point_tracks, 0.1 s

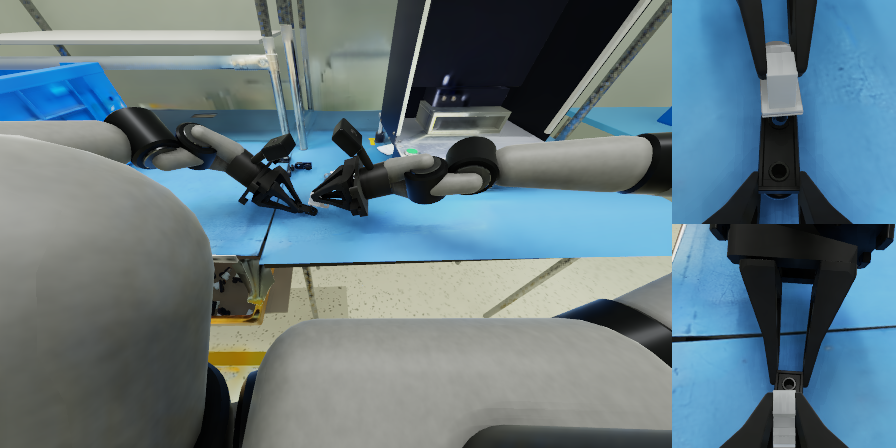R -34 -56 388, -92 17 34, 11 -74 66, 10. L -86 -39 421, 72 57 39, -20 72 -67, 17. Base. Camera 296, 0 -69 -72
0: (380.8, 179.9, 0.347)
1: (316.8, 200.1, 0.378)
2: (319.4, 190.2, 0.398)
10: (242.7, 166.1, 0.374)
11: (291.7, 211.4, 0.409)
12: (297.7, 199.7, 0.434)
base: (0.000, 0.000, 0.000)

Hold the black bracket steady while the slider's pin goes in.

0: (380.1, 180.6, 0.352)
1: (317.5, 198.6, 0.387)
2: (319.4, 192.0, 0.401)
10: (243.0, 166.4, 0.375)
11: (293.4, 208.8, 0.415)
12: (296.6, 202.5, 0.428)
